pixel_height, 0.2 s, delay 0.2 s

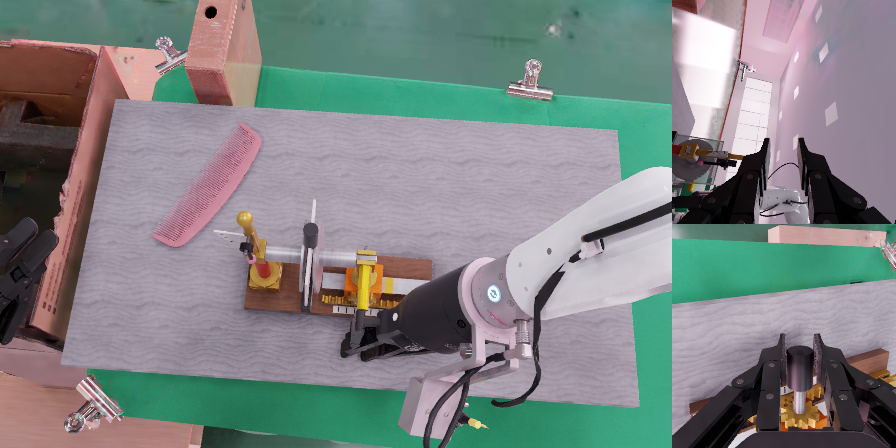R 25 783 125, -47 88 -5, -88 -46 9, 21. L -277 582 196, 67 -18 72, -32 -95 6, 24. Camera 990, 0 94 34, 100 0 0

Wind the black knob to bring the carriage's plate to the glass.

R357349206500498483510 L036238408500500500501
